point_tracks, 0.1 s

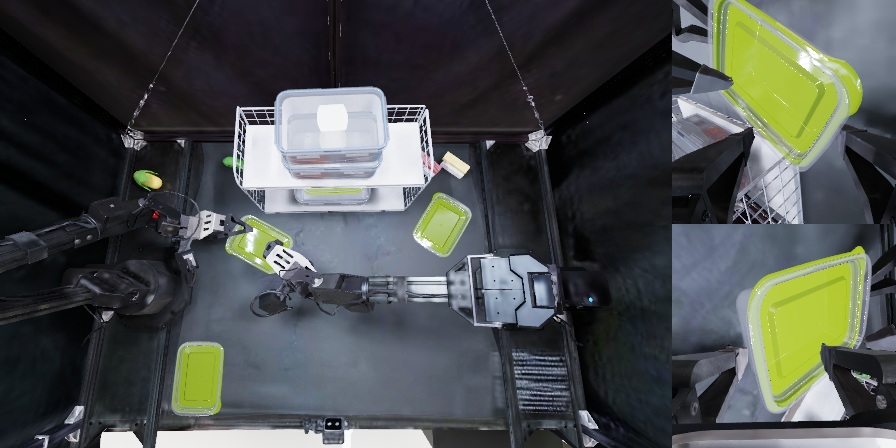R -148 71 732, -57 -25 78, -56 -58 -59, 56. L -240 18 732, 70 21 68, -71 9 70, 60. Camera 771, 0 -22 -97
0: (300.2, 269.0, 0.638)
1: (288.2, 258.9, 0.755)
2: (267.9, 243.5, 0.710)
10: (193.9, 220.5, 0.650)
11: (235.4, 231.9, 0.760)
12: (250.2, 229.8, 0.704)

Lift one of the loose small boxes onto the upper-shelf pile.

0: (324.6, 266.5, 0.619)
1: (307.0, 256.2, 0.734)
2: (288.3, 240.0, 0.688)
10: (217.4, 233.3, 0.643)
11: (256.8, 242.9, 0.751)
12: (272.7, 241.0, 0.695)
